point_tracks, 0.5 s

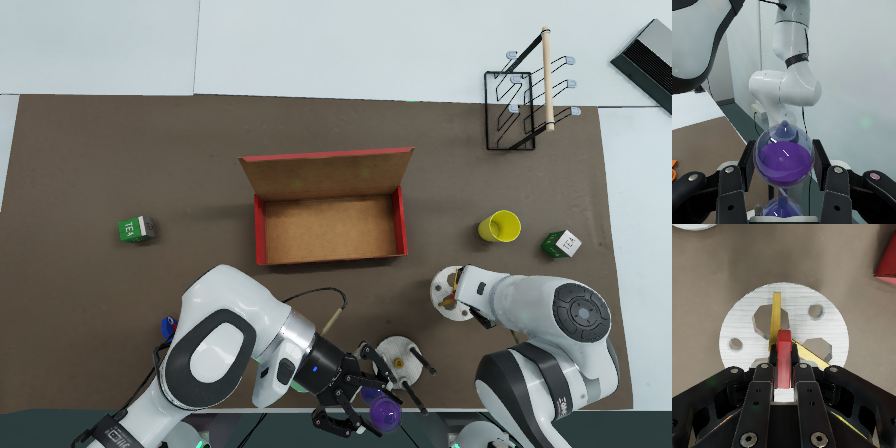R 280 156 752, -6 14 99, -39 -91 11, 13. L 77 293 521, 78 62 11, -60 78 -17, 53. Camera 882, 2 -15 -99
0: (489.6, 297.8, 0.633)
1: (465.2, 300.9, 0.750)
2: (458.8, 287.1, 0.754)
10: (324.9, 369.7, 0.508)
11: (372.0, 434.8, 0.515)
12: (399.0, 393.4, 0.527)

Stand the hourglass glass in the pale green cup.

0: (478.2, 289.7, 0.700)
1: (458.3, 291.4, 0.817)
2: (454.4, 283.6, 0.820)
10: (266.3, 373.2, 0.516)
11: (322.9, 427.0, 0.520)
12: (335.2, 408.9, 0.524)
